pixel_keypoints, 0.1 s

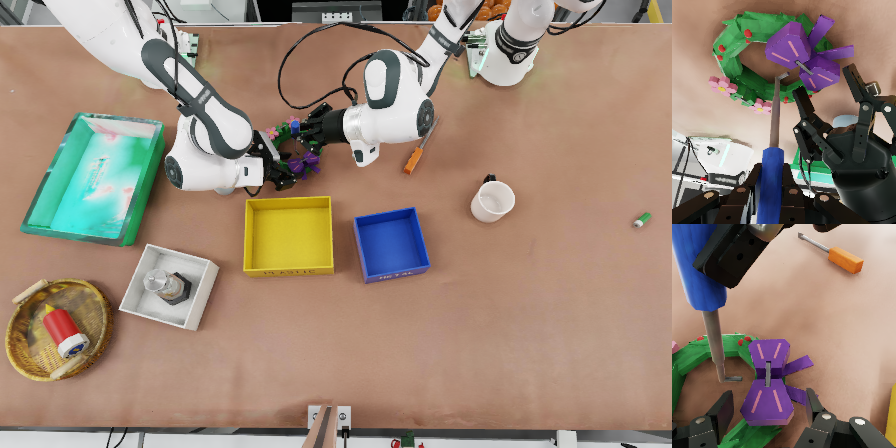R -115 -159 1102, 65 -15 75, 51 81 -28, 66. L -94 -228 1002, -75 -6 65, -24 95 -19, 20. Camera 1039, -1 -32 -95

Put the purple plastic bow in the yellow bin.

R424416500451397499465430501 L499356500461369502464358498
